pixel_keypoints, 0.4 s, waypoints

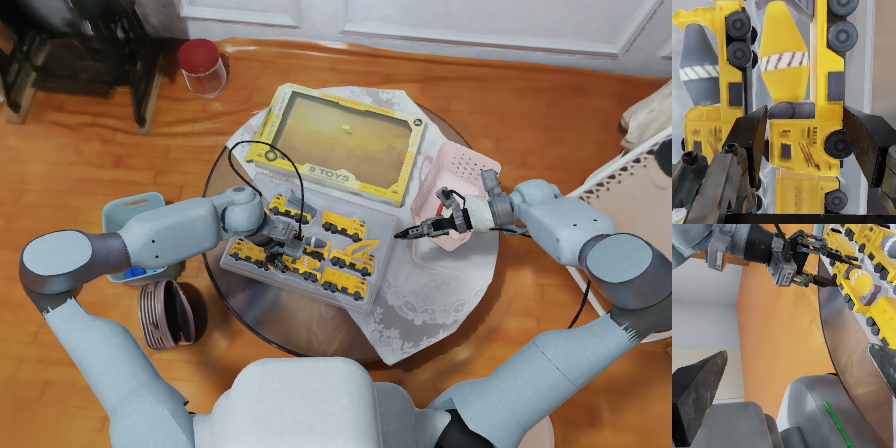R 142 30 1048, -93 27 26, 29 7 96, 90. L -116 98 1233, 28 43 86, -31 89 -34, 47. Camera 1254, 0 -36 -93

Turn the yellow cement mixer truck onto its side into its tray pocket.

R615499500559518497566521503 L440532512453571513461544510
